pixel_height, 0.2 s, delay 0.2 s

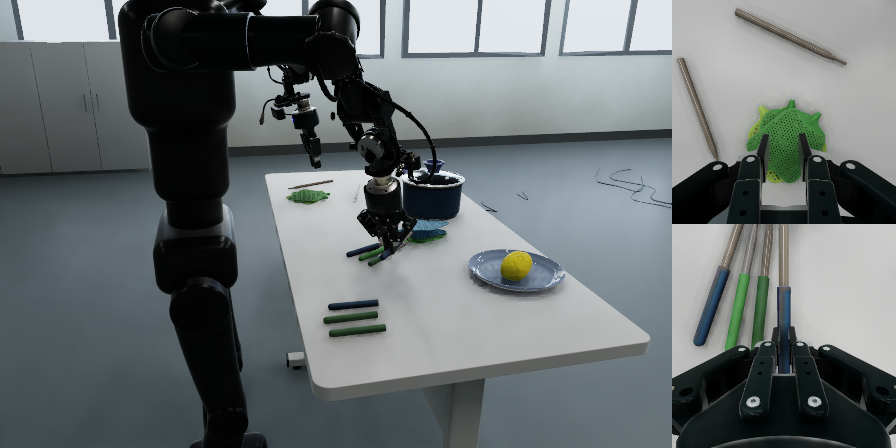R 119 466 1118, 17 95 28, 86 0 -51, 12. L -61 403 1624, 20 98 4, 30 -2 -96, 29. Camera 509, 0 35 94, 100 0 0

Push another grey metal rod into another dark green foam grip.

R391255022501500500488 L311162094500477504501
